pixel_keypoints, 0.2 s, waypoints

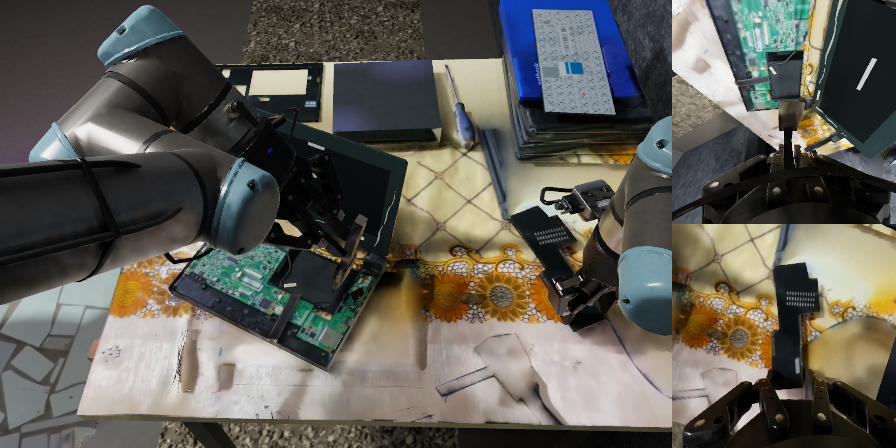R 334 113 753, 6 59 80, 96 -24 11, 55. L 4 19 671, 64 64 43, 49 -77 41, 19. Camera 716, -6 -59 -81

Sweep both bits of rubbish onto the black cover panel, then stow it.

R768559496727636499750625494 L434423500507514494499533506
